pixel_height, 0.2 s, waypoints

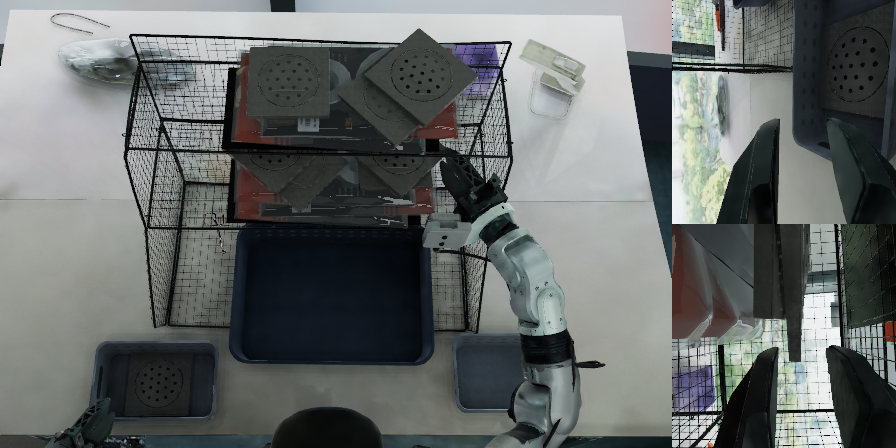R 157 843 451, -49 4 87, 5 -100 8, 29. L -320 1029 147, 37 48 79, 0 86 -52, 25. Camera 1147, 1 92 39, 100 -1 0

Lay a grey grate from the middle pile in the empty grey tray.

R444158301500500499499 L107412118500500500501
